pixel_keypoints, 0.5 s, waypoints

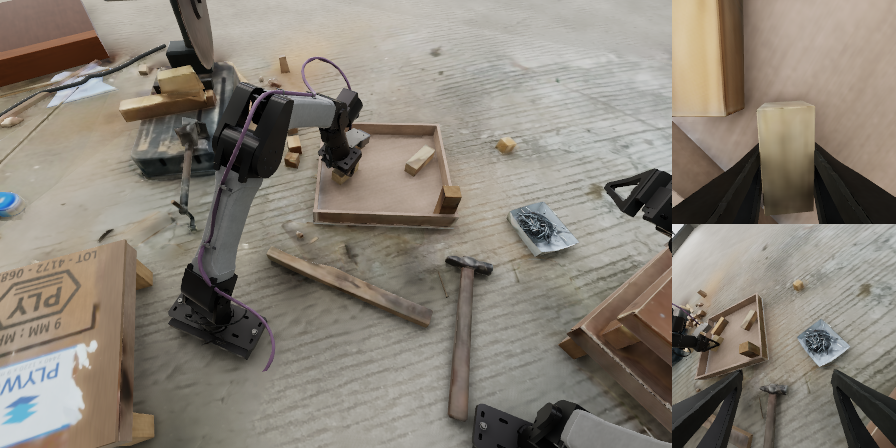R 477 -40 515, -6 -33 94, 90 40 19, 79. L 25 -154 914, 20 38 90, 77 51 -38, 37. Camera 701, 1 -57 -82

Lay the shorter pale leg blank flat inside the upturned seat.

R871499500773444501815480499 L501383505512423512506418496
